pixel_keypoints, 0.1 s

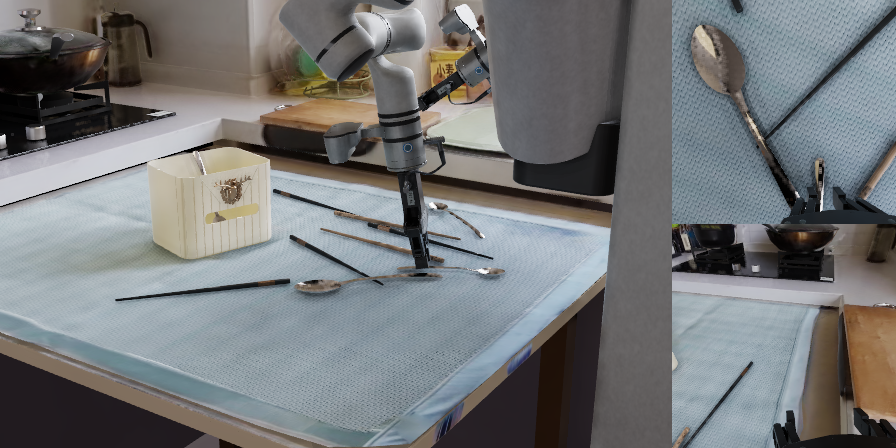R 125 -200 1765, -76 49 44, 32 -31 90, 63. L 125 48 1389, 18 94 29, 19 -32 93, 20. Camera 511, -1 -95 -32

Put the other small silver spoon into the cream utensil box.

L572437501586546502582562499
